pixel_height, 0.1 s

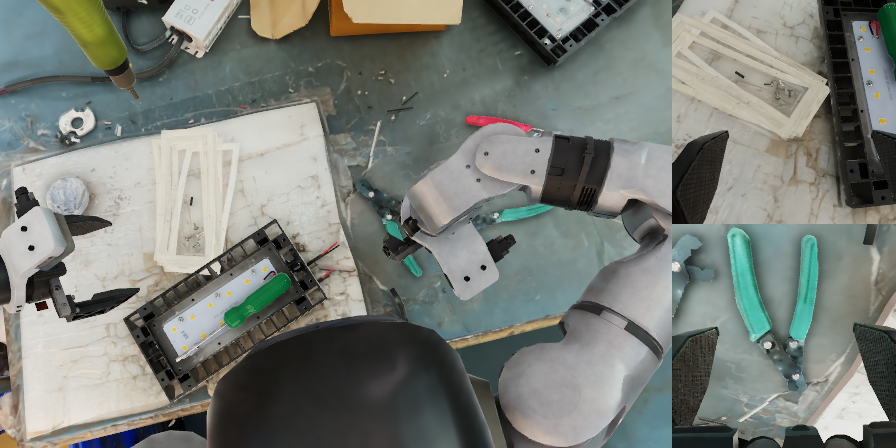R 100 613 120, 1 100 0, -84 0 -55, 72. L -239 570 84, 68 68 28, 48 -11 -87, 82. Camera 663, 0 98 21, 100 0 0

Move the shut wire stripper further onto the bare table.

R419225050500495501501 L117257093500500500501
